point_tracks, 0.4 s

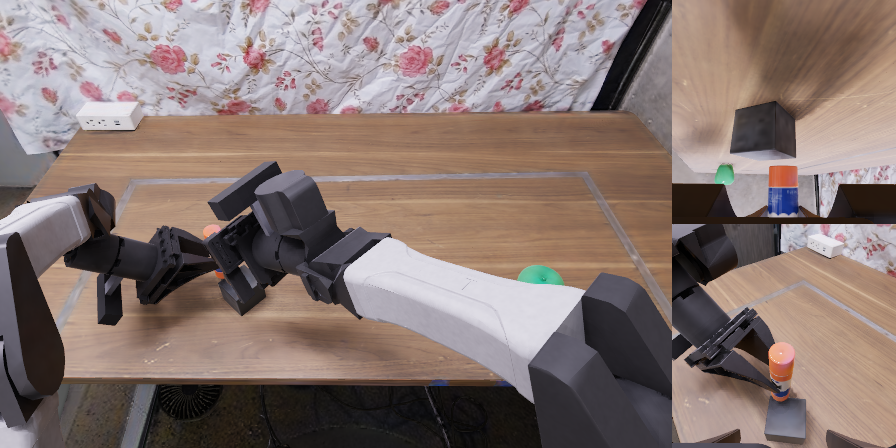R -127 59 632, -68 -7 73, 62 -57 53, 74. L -194 54 688, 67 28 69, -37 -68 64, 23. Camera 643, -1 -68 -73
0: (300.4, 276.2, 0.545)
1: (225.8, 284.3, 0.607)
2: (272.2, 244.6, 0.657)
10: (142.7, 238.1, 0.605)
11: (213.3, 247.8, 0.702)
12: (218.4, 267.2, 0.674)

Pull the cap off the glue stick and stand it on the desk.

0: (315.7, 271.6, 0.528)
1: (233.8, 279.7, 0.585)
2: (279.3, 237.7, 0.636)
10: (147.9, 242.0, 0.593)
11: (221.9, 254.9, 0.680)
12: (224.6, 264.0, 0.668)
